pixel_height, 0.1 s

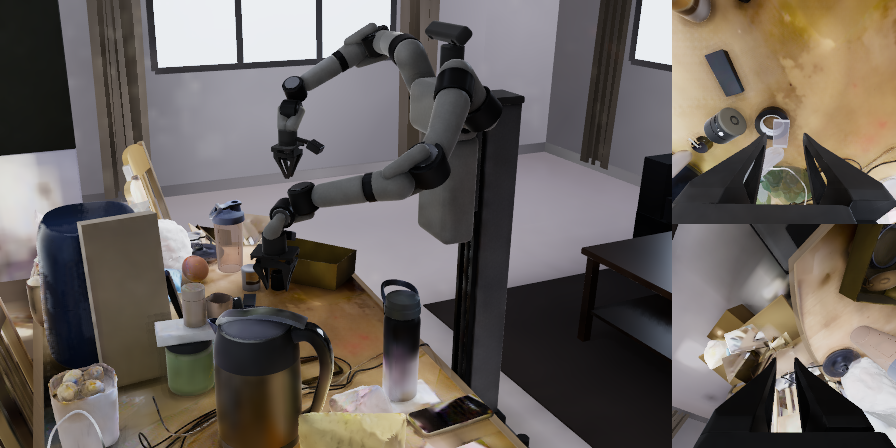R -141 633 2169, 0 100 -1, -36 -1 -93, 21. L -139 750 1632, 3 100 6, 97 -1 -23, 45. Camera 845, 0 34 94, 100 0 0

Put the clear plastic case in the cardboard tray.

R289174212500500500499 L275289089502503499501
